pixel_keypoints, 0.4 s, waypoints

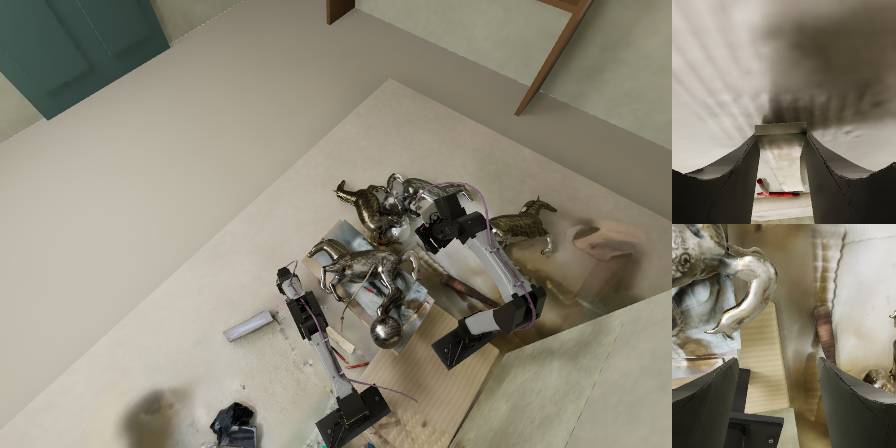R 325 60 1171, -25 13 96, 72 -63 28, 60. L -115 378 1495, 19 54 82, 70 -66 27, 33. Camera 1257, 0 -49 -87

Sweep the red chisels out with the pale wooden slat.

R616522500587539499604514501 L466612511481616512468638508
